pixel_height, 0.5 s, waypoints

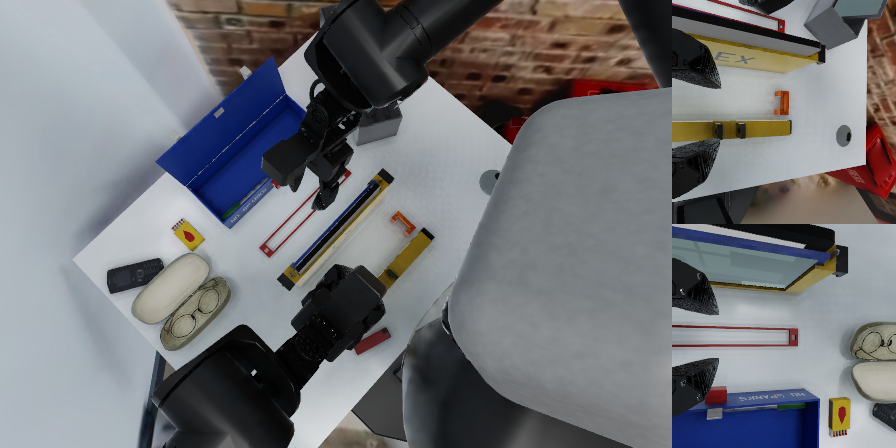R -58 763 201, -27 91 -30, -74 1 67, 44. L 44 699 34, 41 81 43, 72 0 -69, 51. Camera 854, 0 98 19, 100 0 0

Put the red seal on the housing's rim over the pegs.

R308203046497502505501 L382282115494500506502
